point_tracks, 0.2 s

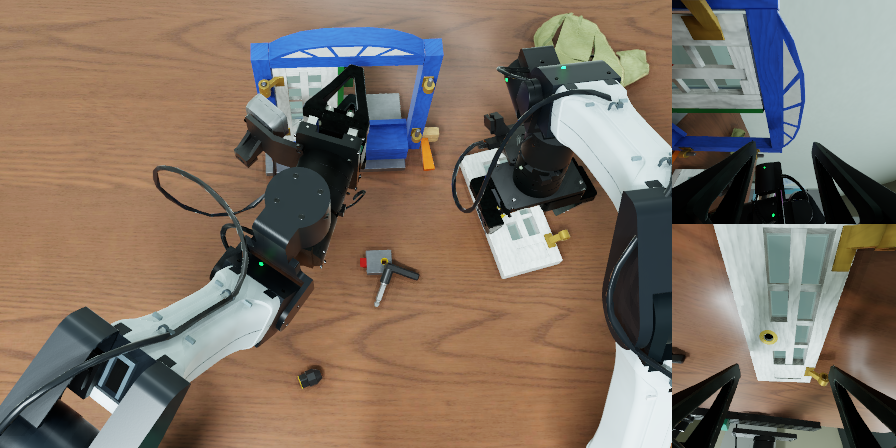R 244 -11 910, 5 50 86, 96 -25 10, 90. L 18 -142 745, 30 -90 32, 1 -33 -94, 56. Camera 901, 0 -34 -94
0: (542.2, 163.0, 0.806)
1: (483.2, 226.6, 0.905)
2: (562.0, 205.3, 0.915)
10: (317.9, 190.8, 0.706)
11: (354.0, 72.8, 0.709)
12: (351.8, 109.1, 0.780)

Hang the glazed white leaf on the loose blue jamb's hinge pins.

0: (540.9, 166.6, 0.812)
1: (482.2, 229.0, 0.911)
2: (561.2, 207.5, 0.921)
10: (317.6, 190.9, 0.706)
11: (353.6, 73.0, 0.709)
12: (351.7, 109.2, 0.780)
